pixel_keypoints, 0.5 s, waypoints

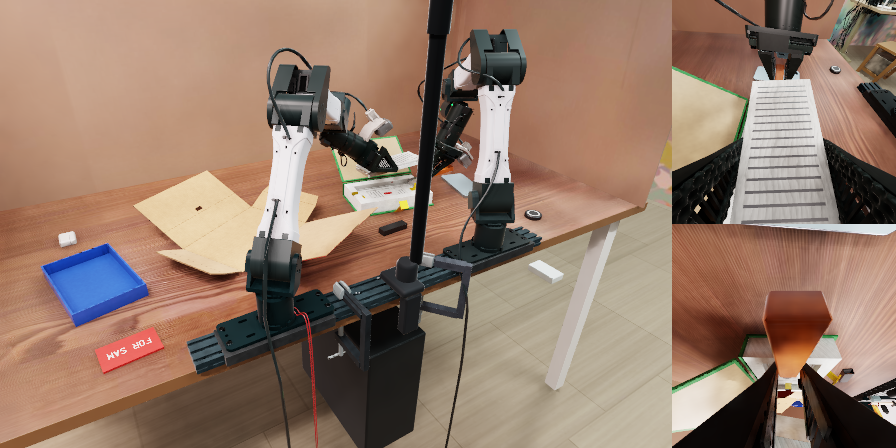R 257 -144 1265, -40 85 34, 32 47 -82, 19. L 131 -159 1195, 81 34 47, 34 39 -86, 77. Camera 565, 0 -87 -49

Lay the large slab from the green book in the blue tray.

R614362500591420494594424506 L512358483555389499546379469
